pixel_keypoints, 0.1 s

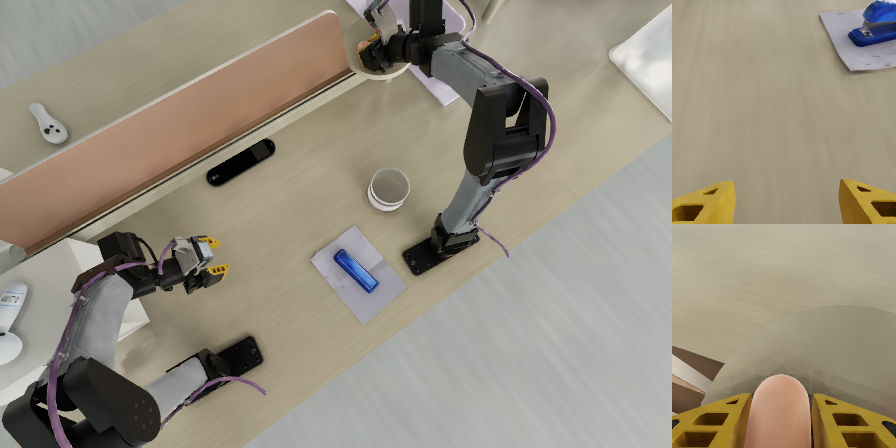R 73 -429 762, -67 -36 65, 61 -76 21, 26. L -261 72 703, 74 -25 62, 48 85 -23, 48. Camera 800, 1 -25 -97

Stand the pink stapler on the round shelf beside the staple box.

R569240504525249504534233502 L328575500392569499379526501
